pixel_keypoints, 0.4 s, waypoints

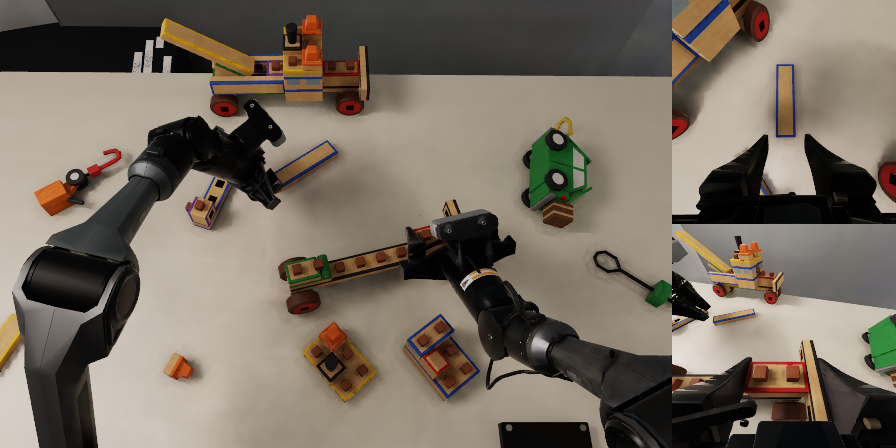R 152 9 849, -23 -52 82, 97 -21 14, 79. L -113 -80 943, 38 12 92, 60 73 -34, 47. Camera 865, 1 -43 -90

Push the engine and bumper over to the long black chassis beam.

R635583505573519506628501503 L391403500442448501421409499
